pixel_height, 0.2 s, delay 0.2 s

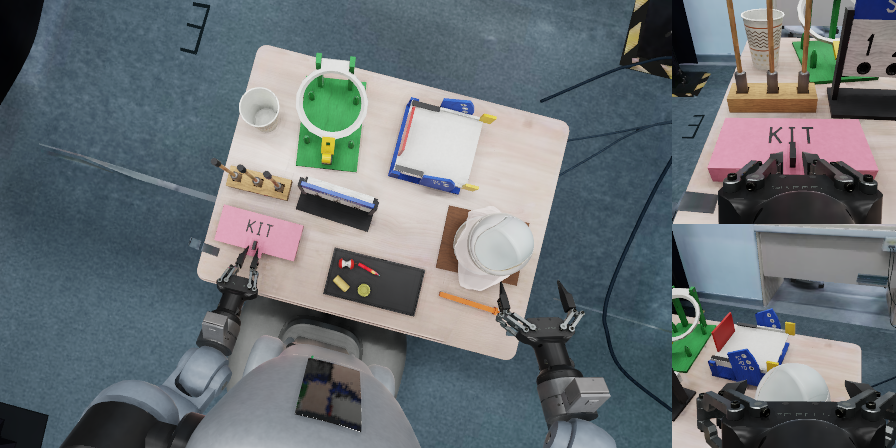R 354 862 -65, -2 57 82, 100 1 1, 103. L -195 1088 -12, 21 57 79, 97 0 -25, 21. Camera 1138, 0 100 5, 100 0 0

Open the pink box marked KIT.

L254247043500500500496
